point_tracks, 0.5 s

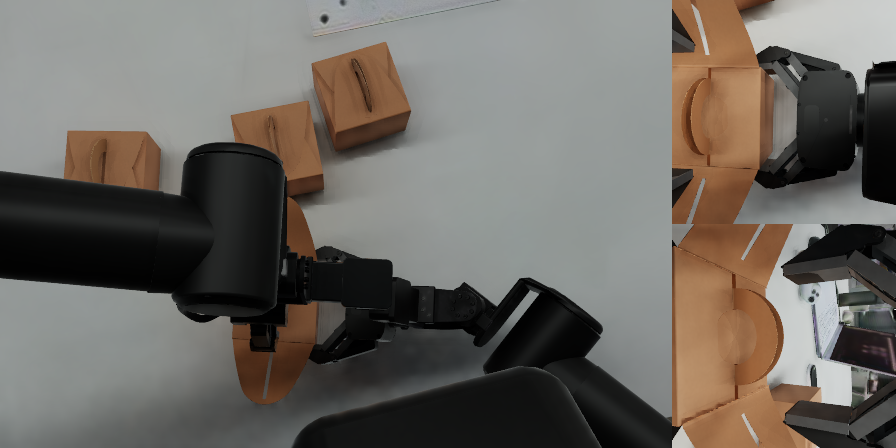R -50 96 1005, -95 0 32, 6 -98 17, 93. L -74 77 926, 0 17 99, -4 98 -17, 83. Camera 1050, 0 -17 -98
0: (390.9, 307.4, 0.967)
1: (291.1, 351.8, 0.996)
2: (297.1, 257.4, 1.014)
10: (259.4, 283.0, 0.808)
11: (266.8, 340.7, 0.917)
12: (271.7, 247.6, 0.935)

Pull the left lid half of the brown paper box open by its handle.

0: (390.7, 307.4, 0.967)
1: (291.0, 349.8, 0.996)
2: (296.9, 259.3, 1.014)
10: (259.9, 287.9, 0.828)
11: (266.9, 344.0, 0.938)
12: (271.9, 252.5, 0.955)
